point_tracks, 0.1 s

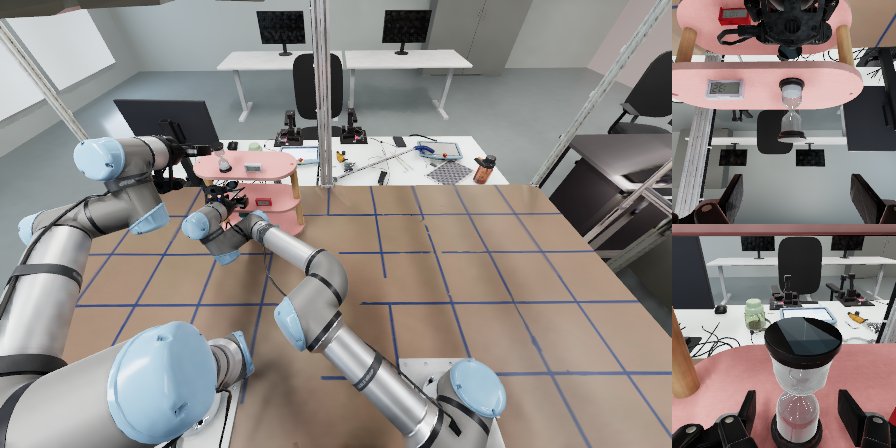R -412 -113 1050, 5 -42 91, 100 4 -4, 71. L -422 -224 758, 5 -32 94, -100 -4 4, 88. Camera 917, 0 -68 -73
0: (223.6, 207.3, 0.942)
1: (225.8, 196.5, 1.052)
2: (247.4, 197.2, 1.049)
10: (167.8, 151.3, 0.644)
11: (177.5, 148.8, 0.760)
12: (212.6, 149.6, 0.755)

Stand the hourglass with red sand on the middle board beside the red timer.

0: (219.9, 208.3, 0.912)
1: (220.6, 196.9, 1.022)
2: (246.9, 197.8, 1.019)
10: (167.7, 151.2, 0.644)
11: (177.5, 148.7, 0.760)
12: (212.6, 149.5, 0.755)
